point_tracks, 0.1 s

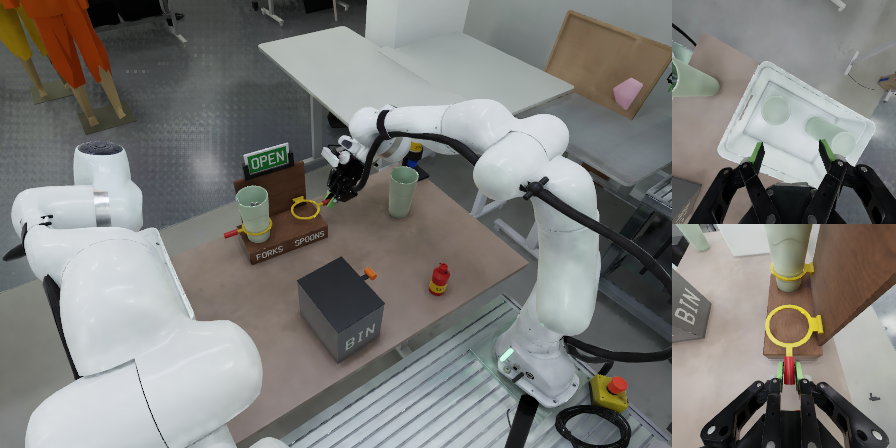R -20 -71 1303, -57 75 34, -46 -63 62, 17. L -495 130 917, -26 76 59, -88 -44 17, 83. Camera 982, 1 -70 -72
0: (351.9, 171.5, 1.262)
1: (332.4, 205.2, 1.292)
2: (327.2, 198.1, 1.315)
10: (109.7, 242.9, 0.846)
11: (95.0, 272.0, 0.926)
12: (131.8, 293.4, 0.909)

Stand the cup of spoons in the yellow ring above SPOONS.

0: (351.9, 171.4, 1.262)
1: (331.2, 203.5, 1.297)
2: (328.4, 199.7, 1.310)
10: (123.1, 253.1, 0.841)
11: (103.9, 281.0, 0.917)
12: (139.6, 305.2, 0.898)
